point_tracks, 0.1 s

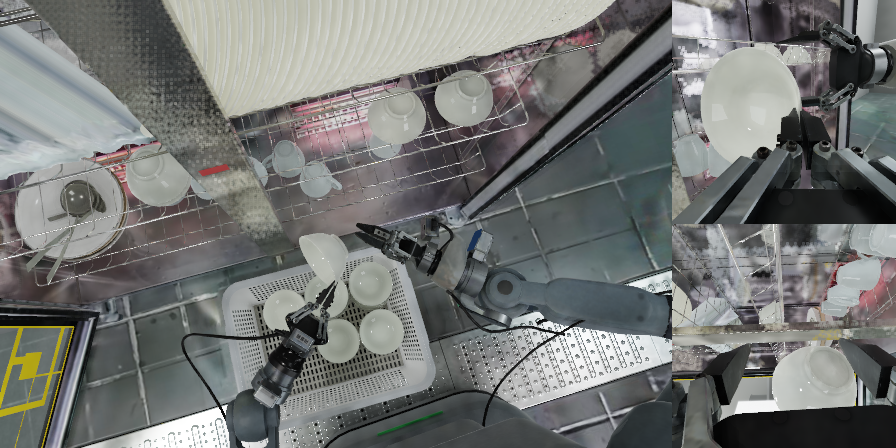R 43 12 862, -92 -39 9, 1 20 98, 83. L -1 113 872, 53 -85 5, 85 52 -5, 3. Camera 1318, 0 -22 -98
0: (417.3, 255.0, 0.851)
1: (359.7, 224.7, 0.812)
2: (357.7, 235.0, 0.913)
10: (302.4, 336.2, 0.866)
11: (340.4, 285.8, 0.871)
12: (330.3, 279.6, 0.872)

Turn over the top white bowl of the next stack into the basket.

0: (418.0, 247.6, 0.867)
1: (359.6, 219.9, 0.835)
2: (361.5, 226.2, 0.932)
10: (292.5, 342.9, 0.872)
11: (331.2, 293.4, 0.893)
12: (322.8, 287.7, 0.893)
